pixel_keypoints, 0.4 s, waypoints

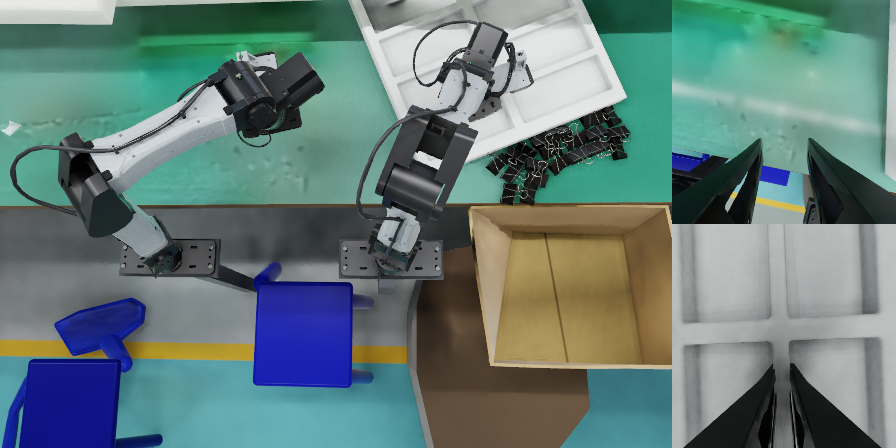R 299 -261 1051, 41 -11 91, 35 93 -5, 16. L -115 -201 951, -2 -17 98, 98 -21 -2, 48. Camera 1041, -7 -20 -98

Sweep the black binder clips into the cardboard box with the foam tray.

R651347487662355487663370488 L431334500457332500419344500
